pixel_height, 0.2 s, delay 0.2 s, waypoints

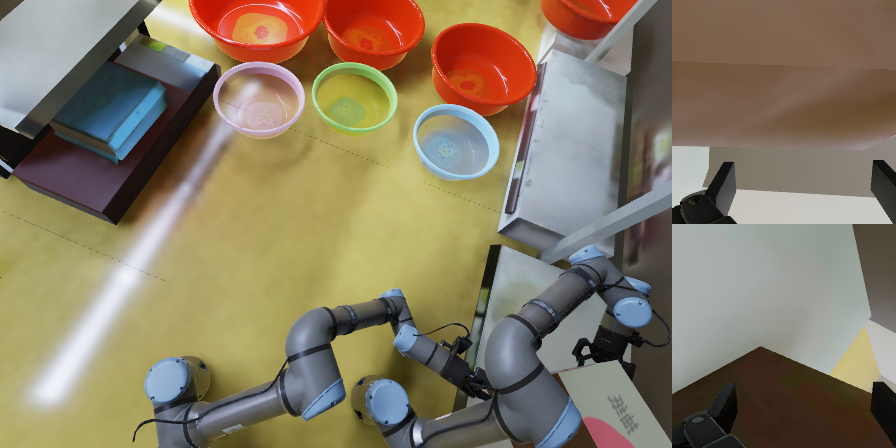R 885 1097 14, -13 60 -79, 39 -70 -60, 88. L 585 1083 -29, 83 -12 -54, -1 -98 20, 88. Camera 1369, 11 91 40, 99 -12 0

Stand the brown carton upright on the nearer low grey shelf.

R596382275502498498500 L498397285500500500500
